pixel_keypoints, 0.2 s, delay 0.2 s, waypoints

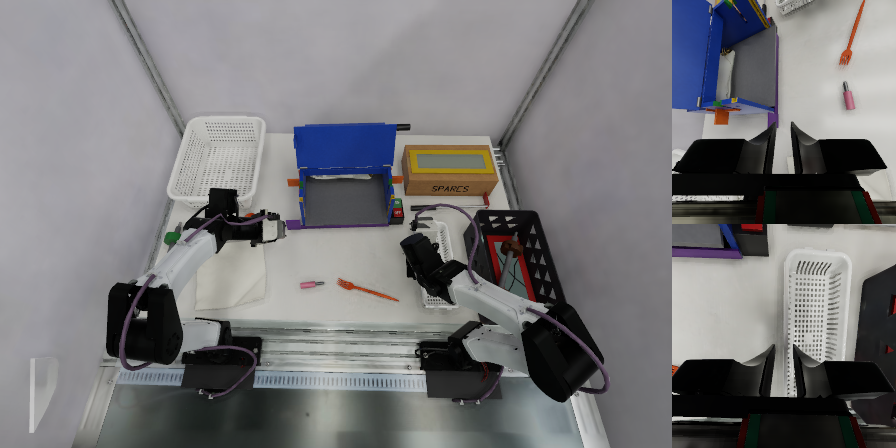R 233 110 989, 9 -24 97, 99 -6 -11, 26. L -144 18 945, 84 3 54, 4 99 -11, 20. Camera 960, 0 -51 -86

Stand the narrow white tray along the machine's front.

R588583500578558499585558501 L404509499447523499447497500
